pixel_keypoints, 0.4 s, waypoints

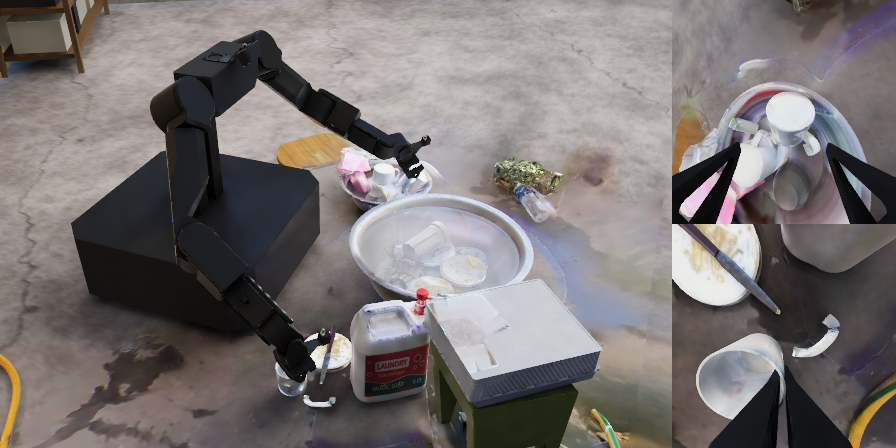R -90 388 1630, 15 73 67, 56 50 -66, 5. L 266 -212 2345, 30 34 89, 46 77 -45, 98. Camera 1331, 0 -83 -56

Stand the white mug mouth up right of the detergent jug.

R457695506463734504467740507 L566393498582435497564398500
